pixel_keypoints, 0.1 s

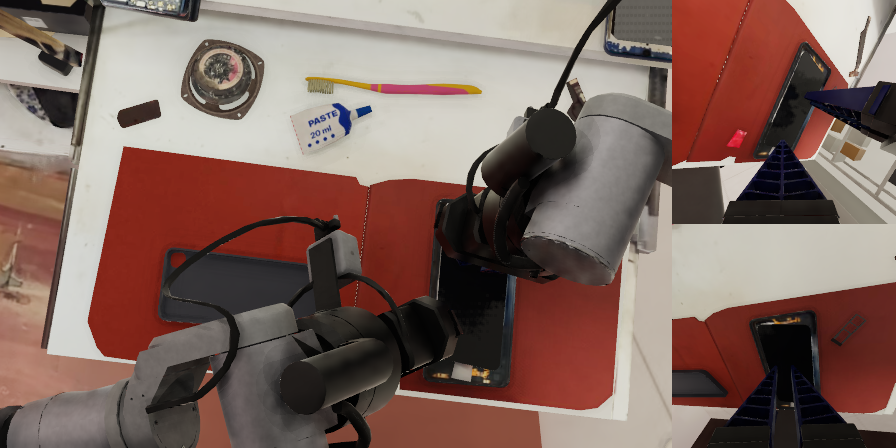R 135 36 934, -16 15 98, 96 27 11, 20. L 97 101 912, 50 -10 86, 75 -43 -49, 0. Camera 962, 0 -16 -99

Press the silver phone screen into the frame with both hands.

R691511513633529512652540510 L571695523636653521619664520
